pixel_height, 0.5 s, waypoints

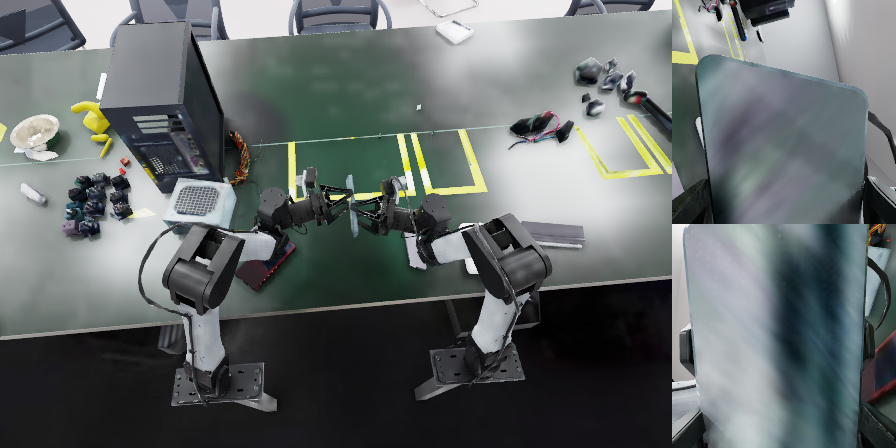R 36 757 474, -98 -4 19, 0 98 21, 69. L 13 749 507, 95 -4 30, 3 -97 -23, 74. Camera 946, -1 86 50, 100 2 0

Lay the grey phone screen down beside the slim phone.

R356212189500500500459 L340200196500500500525
